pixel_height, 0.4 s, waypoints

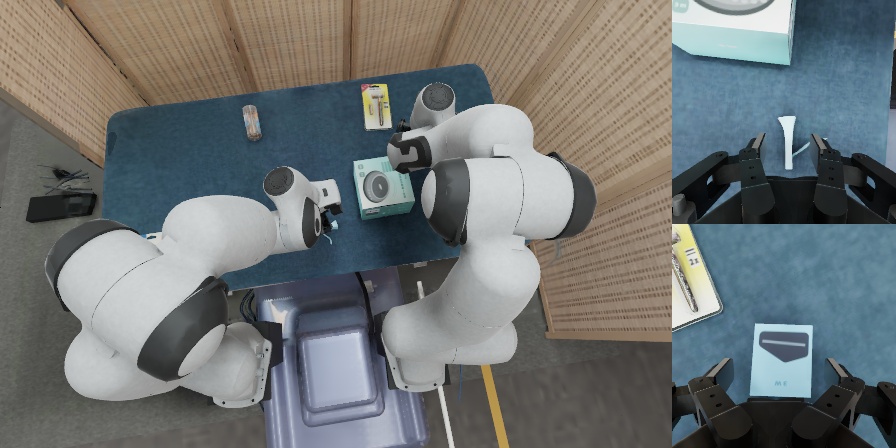R 256 965 584, 10 96 26, 95 -1 -32, 85. L -35 973 322, 27 96 7, 25 0 -97, 43. Camera 1074, 0 95 30, 100 1 0

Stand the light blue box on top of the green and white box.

R417145096508505499499 L326218101500500500501
